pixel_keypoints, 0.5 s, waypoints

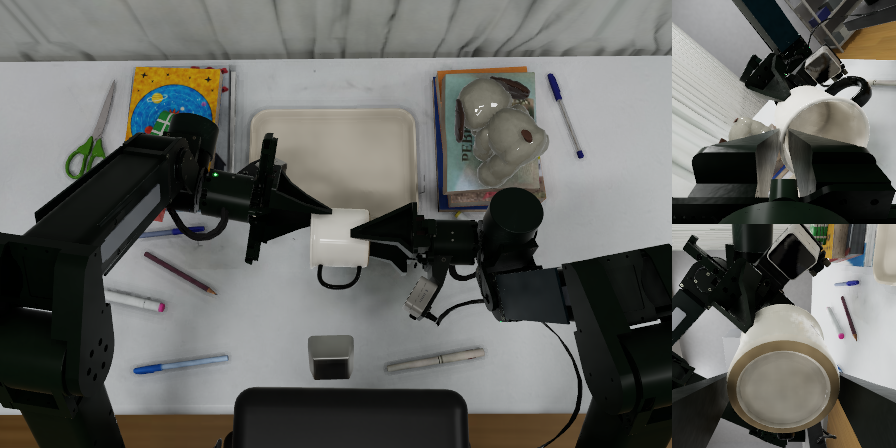R 29 20 730, -100 -1 2, 1 27 96, 73. L -17 -12 711, 98 18 8, -20 84 51, 8. Camera 843, -1 -26 -97

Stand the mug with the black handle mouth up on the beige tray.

R618525499524507492522537506 L389460500485499494487477500
